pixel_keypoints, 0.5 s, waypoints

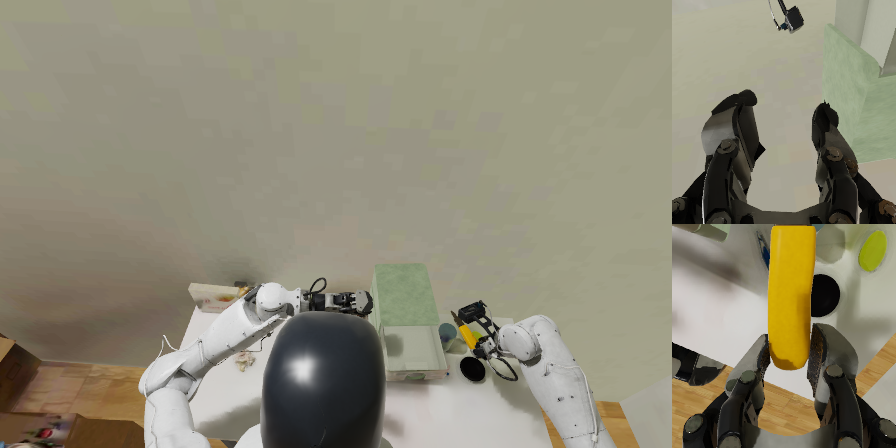R 413 367 1009, -15 44 89, 91 -29 30, 32. L 80 218 912, 99 8 12, -14 60 79, 42. Camera 1198, 1 -69 -72

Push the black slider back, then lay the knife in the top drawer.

R669648459639663467644657459 L507619500549630501556615501
